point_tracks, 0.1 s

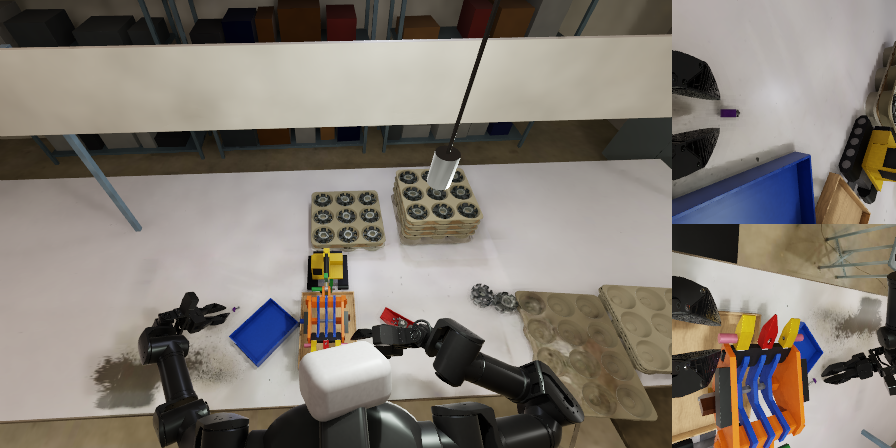R 55 370 1001, -70 31 65, 0 -90 44, 23. L -440 348 1295, 57 1 82, 67 58 -47, 28. Camera 1258, 0 -64 -77
0: (384.9, 341.2, 0.923)
1: (354.1, 351.9, 0.991)
2: (353.8, 336.9, 1.010)
10: (197.9, 318.3, 1.196)
11: (228.6, 315.7, 1.284)
12: (222.5, 307.3, 1.306)

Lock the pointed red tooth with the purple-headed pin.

0: (384.8, 341.3, 0.923)
1: (354.0, 352.1, 0.991)
2: (353.7, 336.8, 1.010)
10: (197.5, 318.8, 1.199)
11: (228.3, 316.1, 1.286)
12: (222.1, 307.7, 1.309)
